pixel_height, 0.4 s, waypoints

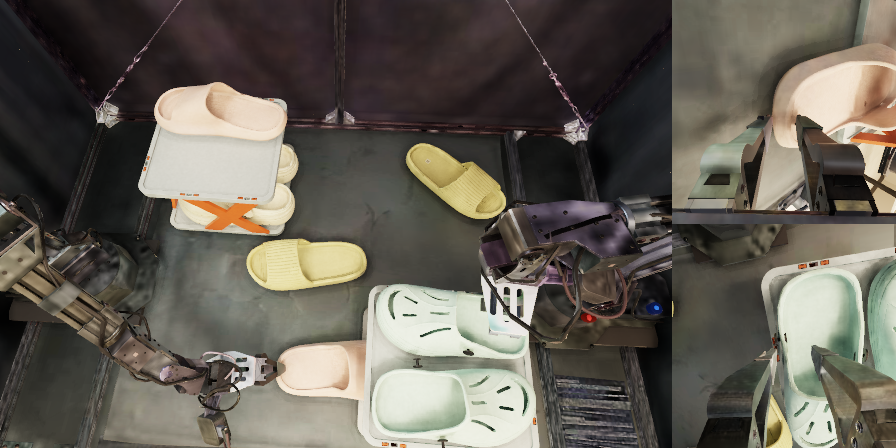R 236 590 144, 24 97 -5, -19 0 -98, 30. L -115 815 58, 67 74 -1, 74 -67 -2, 20. Camera 850, 0 91 40, 100 0 0

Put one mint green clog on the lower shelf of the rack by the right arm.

R497296260500500500501 L276370035500500500520
